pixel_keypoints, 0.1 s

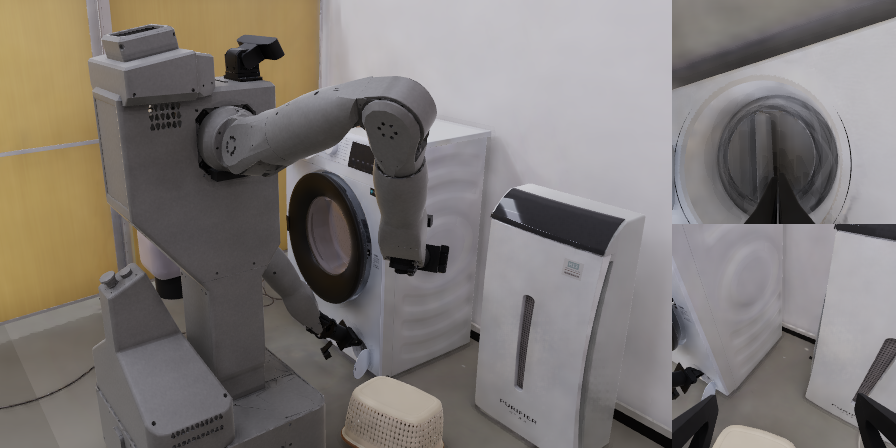R 234 81 1612, 38 3 92, 91 14 -38, 85. L 81 430 2271, 70 43 57, -34 -51 79, 1. Camera 1294, 0 -94 -34

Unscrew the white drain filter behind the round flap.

R578549500570543501612552499 L497666495517681497521689493
